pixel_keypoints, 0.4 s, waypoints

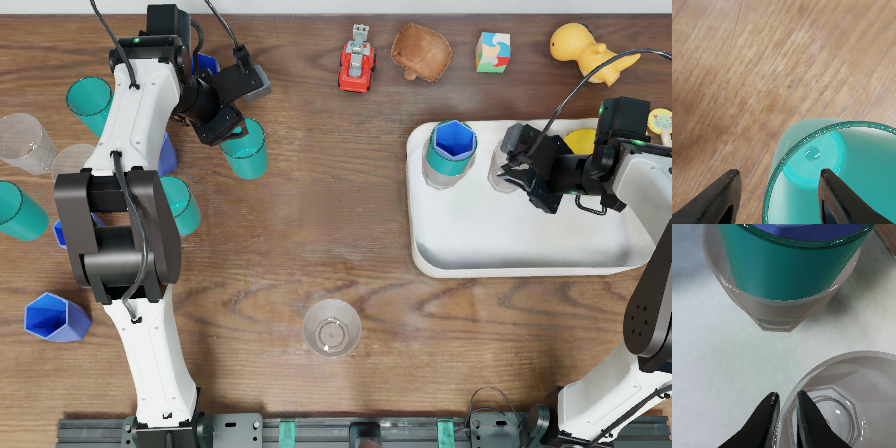R 271 -80 895, -60 -8 80, 42 -88 22, 11. L -162 -163 908, 36 13 92, 49 82 -31, 38. Camera 906, 1 -32 -95

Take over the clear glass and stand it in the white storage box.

R739426499664443496673407500 L357314503408368503393332502
